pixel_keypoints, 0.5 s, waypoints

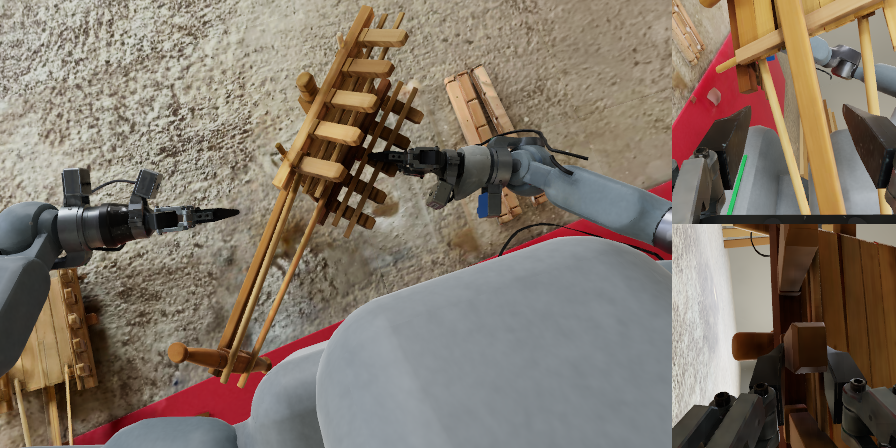R 64 -116 889, -99 -7 -15, 15 -10 -98, 22. L -164 -18 794, 99 -11 13, 14 4 -99, 61. Camera 1191, 0 -19 -98

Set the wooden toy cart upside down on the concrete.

R600409493534401477536397501 L336459524405424504415442509
